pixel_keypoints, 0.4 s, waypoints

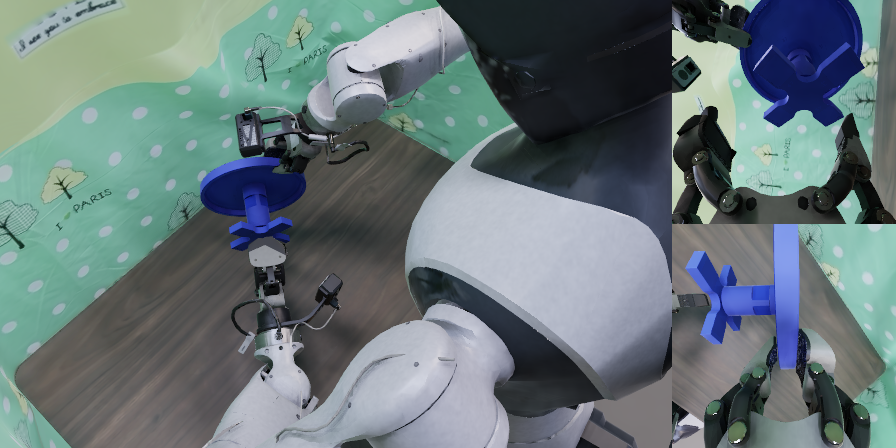R -105 -106 965, -55 41 72, -18 -91 38, 20. L -127 48 952, -18 -91 38, -13 40 91, 109. Camera 1015, 0 -56 -83

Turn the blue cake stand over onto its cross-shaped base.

R487397519445440519443425506 L438673438427585447428546434
